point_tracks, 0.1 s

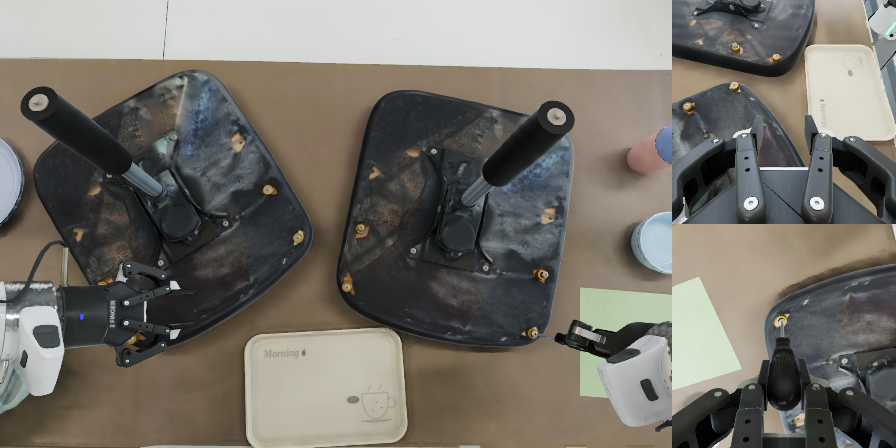R 360 172 625, -2 15 99, -92 -39 4, 26. L -219 123 629, 72 7 69, 5 99 -15, 45. Camera 874, 1 -15 -99
0: (643.4, 354.7, 0.507)
1: (598.7, 348.4, 0.624)
2: (568.8, 335.5, 0.626)
10: (95.7, 314.9, 0.545)
11: (186.4, 331.3, 0.624)
12: (186.4, 286.0, 0.633)

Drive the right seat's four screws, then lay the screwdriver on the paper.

0: (642.5, 354.0, 0.509)
1: (589.9, 344.6, 0.627)
2: (576.9, 339.1, 0.628)
10: (95.8, 314.8, 0.545)
11: (186.5, 331.1, 0.624)
12: (186.5, 286.1, 0.633)
